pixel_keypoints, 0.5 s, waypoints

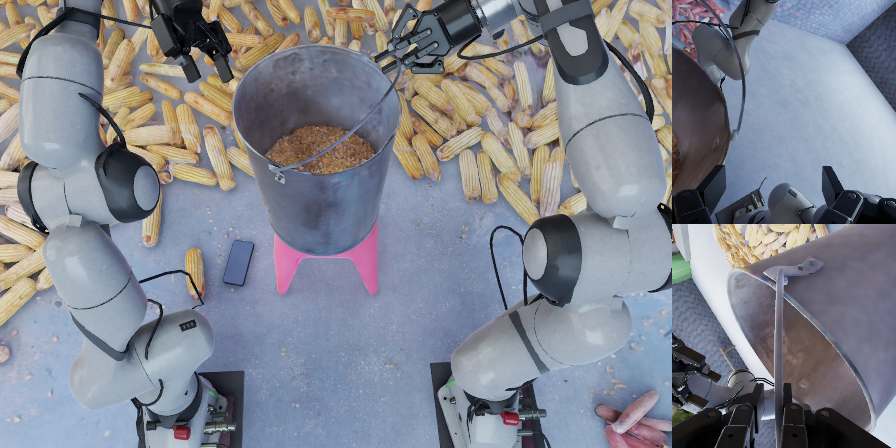R 87 -284 1076, -86 43 28, 52 72 47, 19. L -196 -230 975, 42 91 0, -45 21 -87, 80. Camera 1521, -1 -51 -86

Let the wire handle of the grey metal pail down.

R615215503546249497557280502 L344179498354282496395281501
